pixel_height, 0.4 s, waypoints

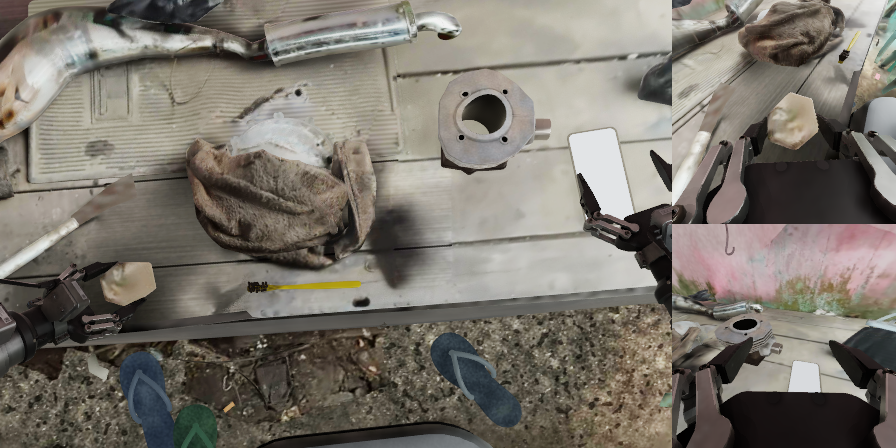R 362 958 296, -30 24 92, 95 -2 31, 100. L -302 1103 158, 58 67 47, 63 0 -78, 63. Camera 1119, 0 98 22, 100 0 0

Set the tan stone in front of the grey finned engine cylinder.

L126283024500500500459
